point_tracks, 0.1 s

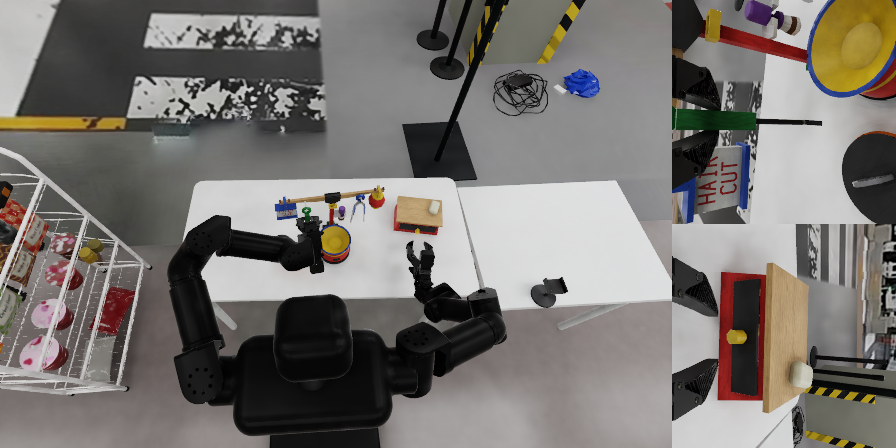R 347 82 1473, 10 -64 76, 99 9 -6, 41. L -107 -20 1314, -15 -31 94, -99 13 -11, 18. Camera 1395, 1 -49 -87
0: (421.1, 264.4, 1.382)
1: (411.4, 242.8, 1.475)
2: (426.2, 244.2, 1.471)
10: (309.8, 229.0, 1.202)
11: (302.4, 219.4, 1.312)
12: (312.4, 218.2, 1.317)

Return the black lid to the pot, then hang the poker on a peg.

0: (421.3, 263.7, 1.381)
1: (411.6, 242.0, 1.474)
2: (426.8, 243.7, 1.471)
10: (310.0, 229.4, 1.203)
11: (304.9, 219.7, 1.315)
12: (310.3, 219.0, 1.317)
